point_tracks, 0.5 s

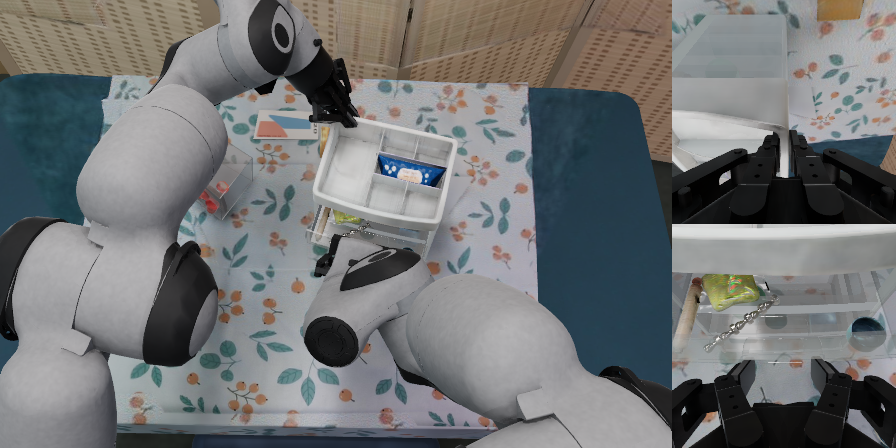R 45 68 1079, 16 -23 96, 97 24 -10, 52. L 21 -183 1069, 52 49 70, 26 -87 41, 8. Camera 1142, 1 -42 -91
0: (353.3, 286.6, 0.963)
1: (342.1, 258.4, 1.082)
2: (382.8, 268.9, 1.075)
10: (310.0, 69.5, 0.985)
11: (350.7, 109.5, 1.075)
12: (346.5, 122.8, 1.064)

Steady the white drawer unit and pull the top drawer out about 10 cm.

0: (347.0, 308.5, 0.947)
1: (327.0, 274.8, 1.067)
2: (387.2, 290.5, 1.057)
10: (310.0, 69.5, 0.985)
11: (350.1, 111.3, 1.074)
12: (347.1, 120.9, 1.065)
